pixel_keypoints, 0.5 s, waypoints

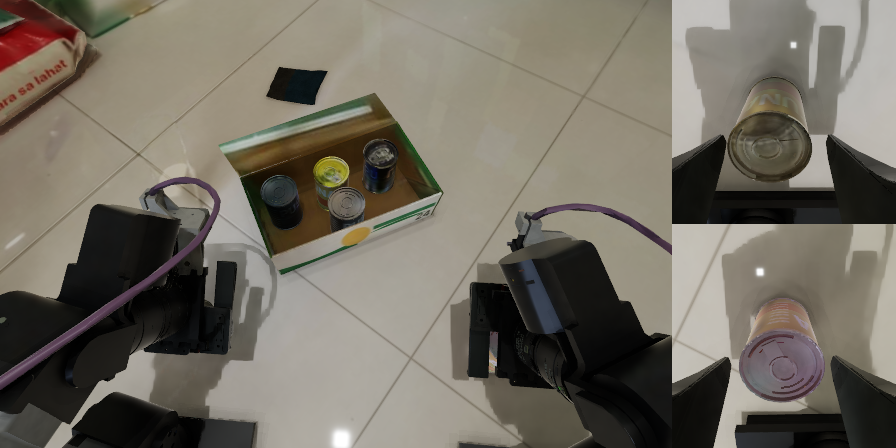R 207 151 482, 8 2 100, 100 5 -8, 76. L -175 127 509, 7 4 100, 100 5 -8, 75. Camera 577, -4 -44 -90

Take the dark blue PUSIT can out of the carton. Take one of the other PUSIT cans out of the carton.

R740712355636649392725657395 L289649363389615398314610397
